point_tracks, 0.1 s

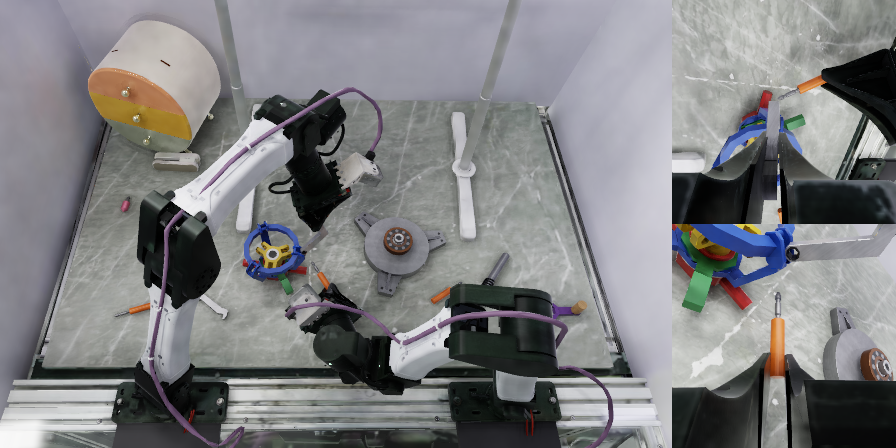R -16 129 952, -38 -67 63, 71 -65 -26, 11. L -34 -4 911, 36 59 73, 19 72 -67, 9. Camera 954, 4 -51 -86
0: (352.7, 341.3, 0.876)
1: (322.2, 295.3, 0.956)
2: (333.7, 285.4, 0.948)
10: (290.0, 179.7, 0.824)
11: (318.9, 227.3, 0.901)
12: (316.3, 216.2, 0.920)

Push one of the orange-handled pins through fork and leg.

0: (352.8, 341.3, 0.876)
1: (324.4, 293.5, 0.955)
2: (331.6, 287.2, 0.949)
10: (291.2, 180.8, 0.821)
11: (319.0, 225.3, 0.904)
12: (317.3, 217.3, 0.917)
